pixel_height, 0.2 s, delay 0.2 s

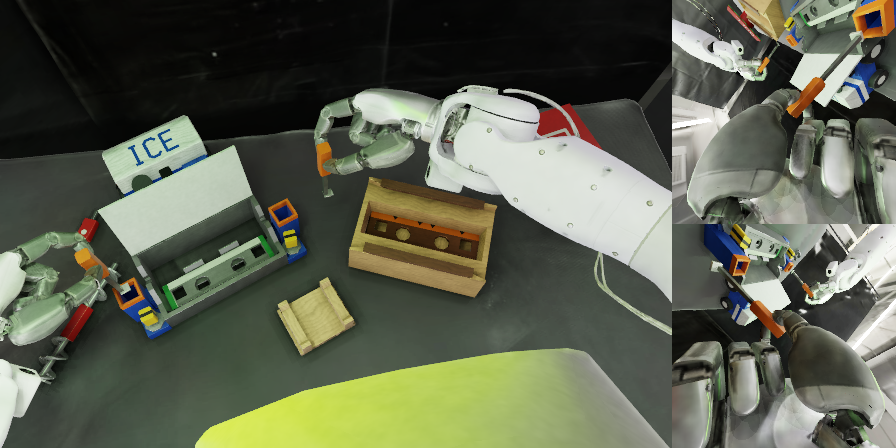R -15 592 391, -75 61 -26, 32 -1 -95, 15, tips -44 -82 196, -42 -104 195, -25 -78 96, -5 -80 91, 14 -87 81. L -292 595 243, 65 54 53, -62 -3 79, 13, tips -43 83 192, -43 106 193, -26 76 99, -5 79 94, 13 84 83. Camera 784, 0 90 44, 100 0 0

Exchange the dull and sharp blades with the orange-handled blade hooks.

R273171188499481499485t500500500i500500500r500500500 L093262189500500500487t500499500i500499500r500500500
